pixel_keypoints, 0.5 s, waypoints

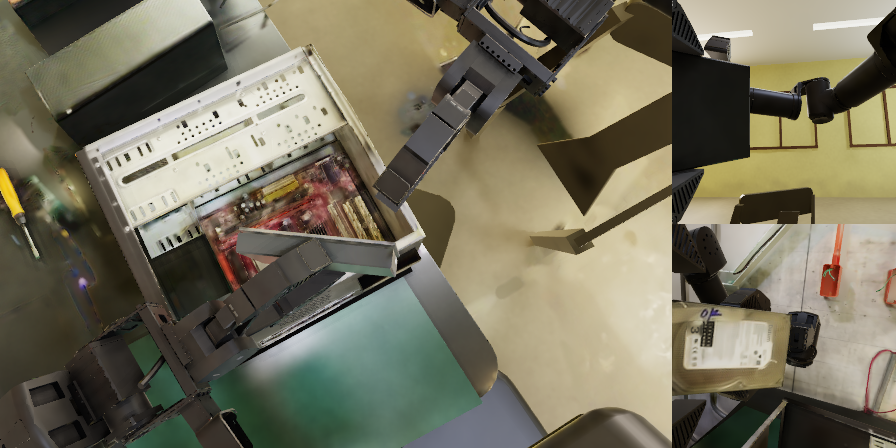R 35 -9 617, -63 78 2, 7 4 100, 108. L 4 25 634, 81 -58 0, 12 16 98, 99. Camera 954, 0 -29 -96

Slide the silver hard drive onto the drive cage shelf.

R613333496531478493539497493 L391642481500534446489527505
